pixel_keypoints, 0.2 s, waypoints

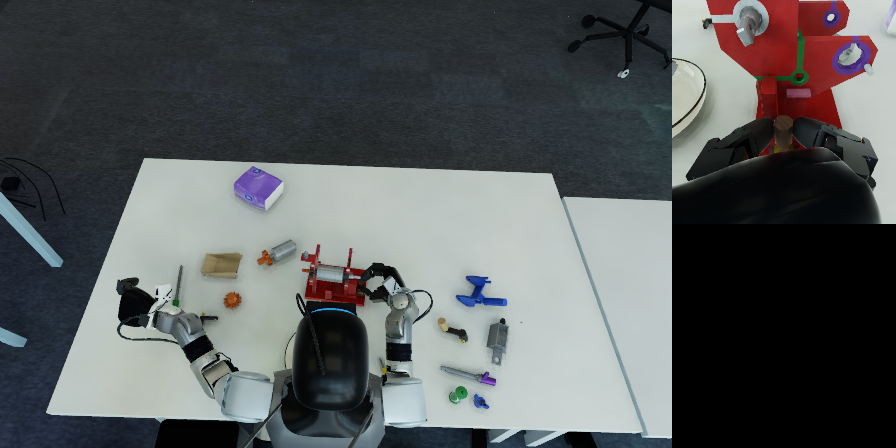R 69 161 1095, -91 13 40, 13 -81 57, 15, tips -13 74 127, -13 97 125, -50 43 60. L -473 154 1036, -13 -33 93, -89 -37 -26, 45, tips 10 55 126, 11 109 133, 45 40 55. Camera 1053, 3 -56 -83

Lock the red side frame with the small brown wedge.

R570586505525597508525587500i500501500m500500500 L297629500302585501325597499t500499500i500501500
